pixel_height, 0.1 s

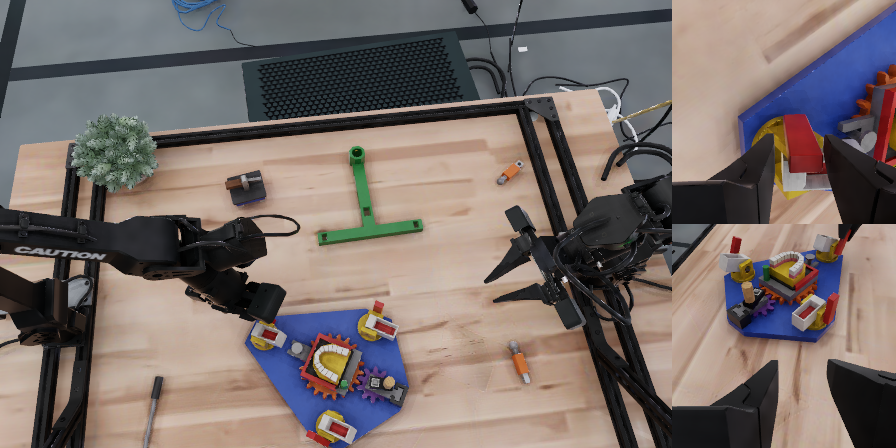R 222 719 221, -79 55 -27, -32 0 95, 27. L -139 817 211, 43 88 -19, 81 -47 -35, 24. Camera 884, -1 91 41, 100 2 0

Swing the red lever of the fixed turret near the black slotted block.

R489286170497510490499 L254310079500501500499
